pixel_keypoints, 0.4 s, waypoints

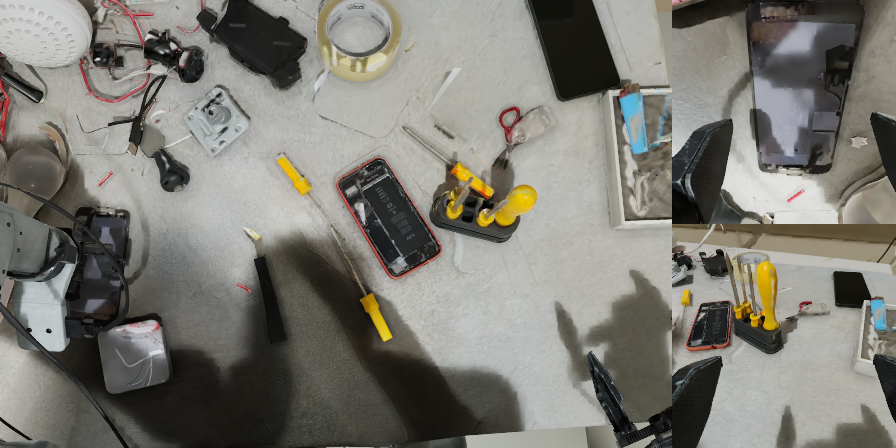R 285 114 666, -36 -83 42, 93 -36 8, 82. L -283 50 792, 1 18 98, -100 -5 2, 74. Camera 832, 0 -18 -98

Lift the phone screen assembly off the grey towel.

R865859500750709500845649500 L204547503209566502288571503
